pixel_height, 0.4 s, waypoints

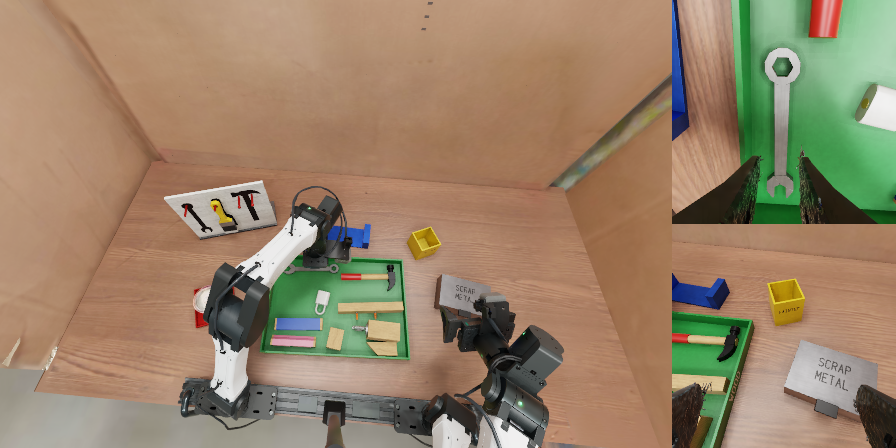R 309 675 148, -6 57 82, 100 -1 8, 96. L -52 801 317, 0 100 1, 0 1 -100, 27. Camera 881, 1 87 48, 100 -1 0

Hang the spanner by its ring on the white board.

R466309206499501500501 L316265049501500500501
